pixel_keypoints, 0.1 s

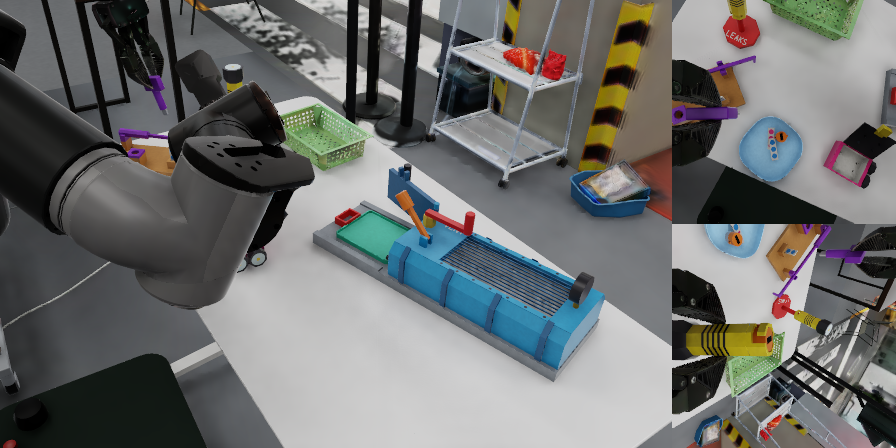R -137 -158 1059, 2 -19 98, 87 -48 -11, 33. L -357 -276 1193, 24 81 53, -53 57 -63, 13. Camera 722, 0 -81 -59

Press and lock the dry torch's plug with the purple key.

R409367500416367498426359502 L285219539301309543307303537
